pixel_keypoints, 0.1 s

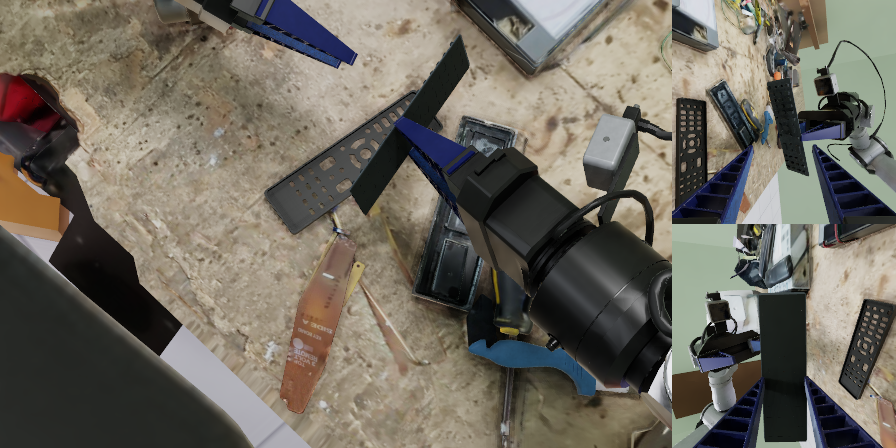R 59 -63 729, -58 -65 49, 28 41 87, 41. L 1 -128 726, 88 43 20, 16 12 -98, 61. Camera 867, 0 -18 -98

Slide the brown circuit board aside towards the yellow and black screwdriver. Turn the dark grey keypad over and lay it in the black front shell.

R664520492551354520577413507 L318140484477247500455236502
